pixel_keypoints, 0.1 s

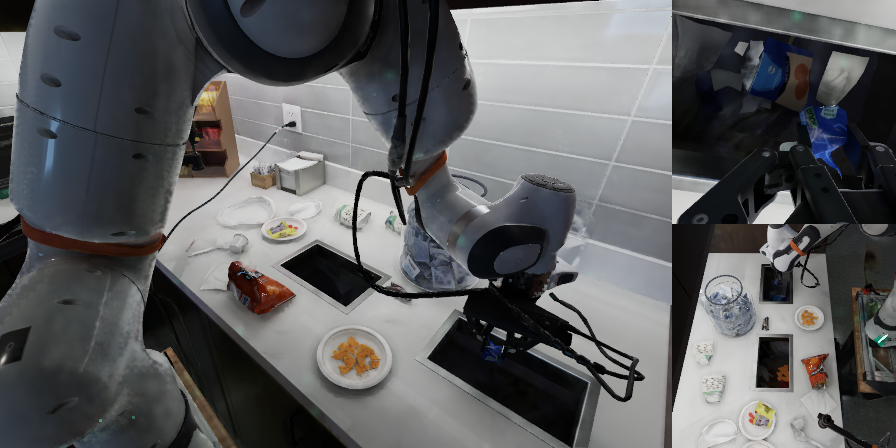R 301 238 628, 3 86 51, -84 -25 48, 31. Camera 574, -1 -87 -50

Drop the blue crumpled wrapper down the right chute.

R678623504667695514656688491
